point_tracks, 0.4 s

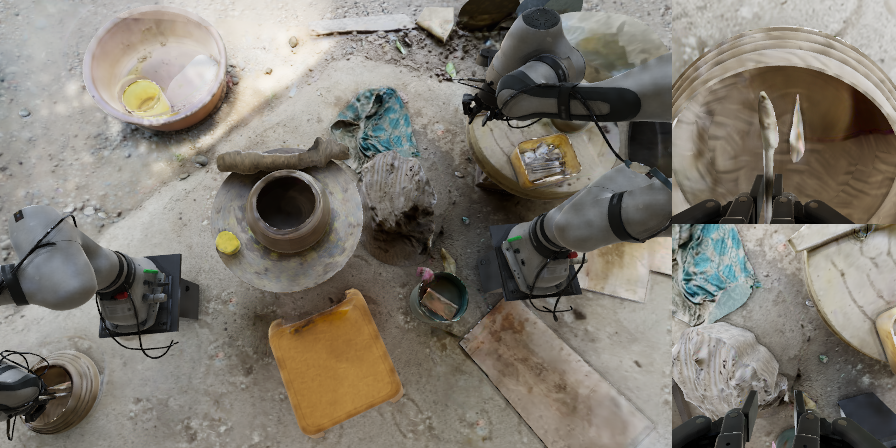R 404 -294 1050, 2 30 95, 98 20 -8, 35. L -963 581 1243, 2 30 95, -17 -94 30, 13. Camera 1448, -2 -30 -95
0: (494.3, 93.8, 0.936)
1: (468.0, 118.9, 1.052)
2: (487.4, 122.4, 1.048)
10: (20.5, 402.1, 1.128)
11: (50.7, 391.2, 1.247)
12: (50.1, 401.6, 1.238)

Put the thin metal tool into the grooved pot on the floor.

0: (494.2, 93.8, 0.936)
1: (468.1, 118.9, 1.052)
2: (487.3, 122.4, 1.048)
10: (36.6, 399.4, 1.190)
11: (63.5, 391.1, 1.308)
12: (63.2, 397.2, 1.302)
